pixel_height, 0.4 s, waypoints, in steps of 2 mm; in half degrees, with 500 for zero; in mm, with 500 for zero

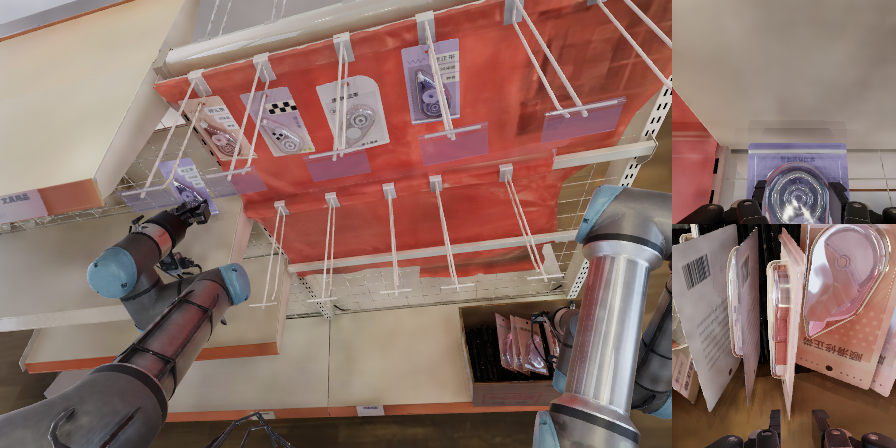R 324 1226 484, -2 87 48, -99 -7 9, 26. L -510 616 593, 0 49 87, -100 -2 1, 50. Camera 1478, -21 78 60, 97 26 0

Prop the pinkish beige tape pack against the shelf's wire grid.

R546316115500502494499 L198203425500500500476
